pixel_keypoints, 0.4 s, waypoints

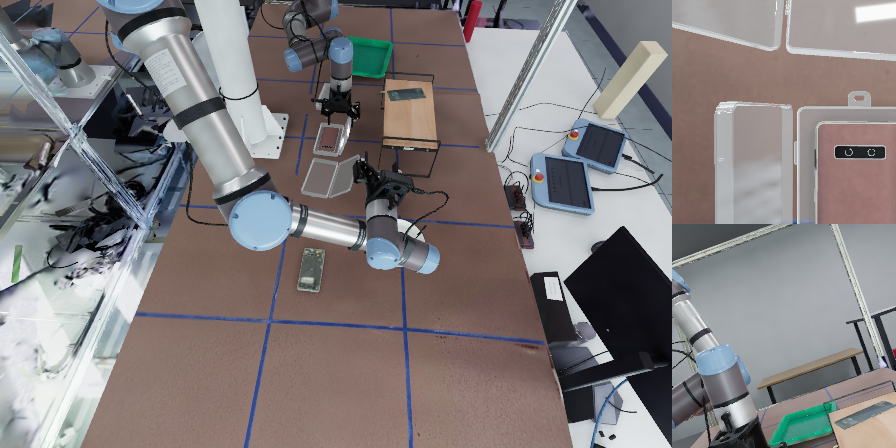R 123 -183 946, 7 -82 56, 93 25 25, 88. L 19 -395 1350, 0 57 83, -99 -13 9, 88. Camera 991, 1 -56 -83

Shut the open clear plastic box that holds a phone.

R544452500527395501560410499 L482320527471355525496359525
